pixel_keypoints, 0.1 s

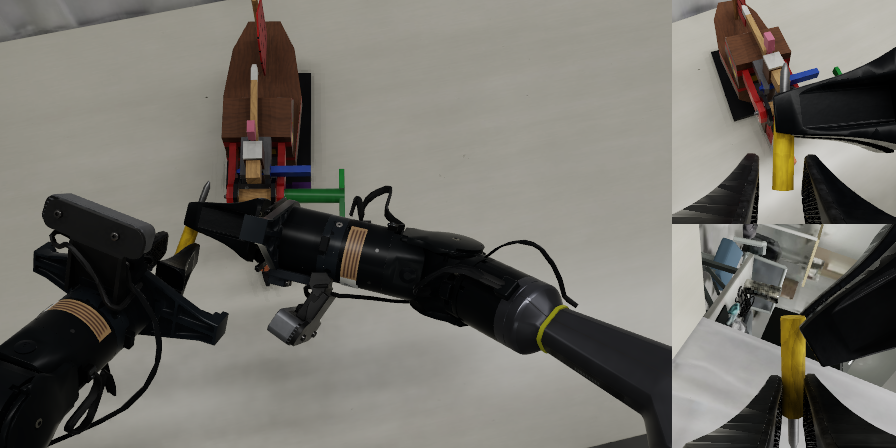R -117 -4 667, -96 -22 18, -17 -8 -98, 11. L -142 25 648, 31 -40 86, 92 34 -18, 23. Camera 904, 0 -33 -94

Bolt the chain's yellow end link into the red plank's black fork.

R498538500374494492366492508 L265646515364554514325532513
